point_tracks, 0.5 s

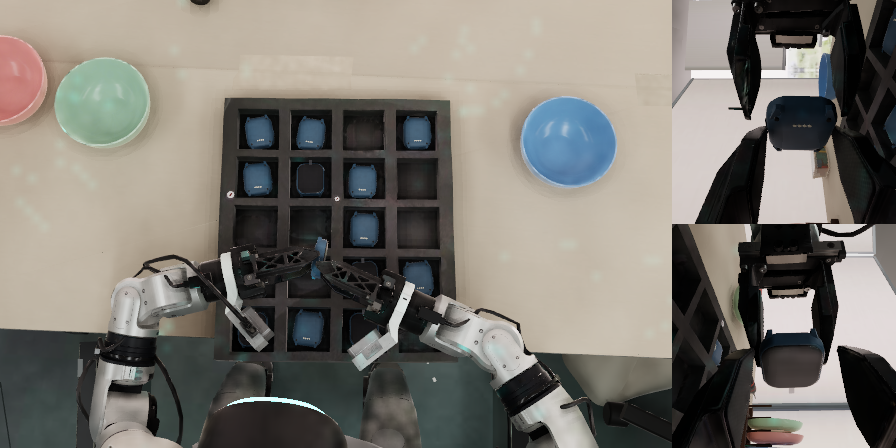R -11 57 860, -92 -39 9, 0 -22 -97, 48. L -30 42 866, 97 -23 5, 0 20 98, 37. Camera 987, 0 -22 -97
0: (420.2, 312.9, 0.848)
1: (327.1, 276.6, 0.893)
2: (326.1, 267.5, 0.827)
10: (212.8, 282.0, 0.860)
11: (312.0, 262.4, 0.894)
12: (310.3, 254.9, 0.838)

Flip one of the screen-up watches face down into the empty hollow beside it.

0: (438.7, 313.6, 0.846)
1: (344.9, 278.1, 0.893)
2: (343.8, 268.7, 0.827)
10: (212.7, 278.4, 0.854)
11: (311.0, 258.1, 0.889)
12: (312.2, 252.5, 0.845)
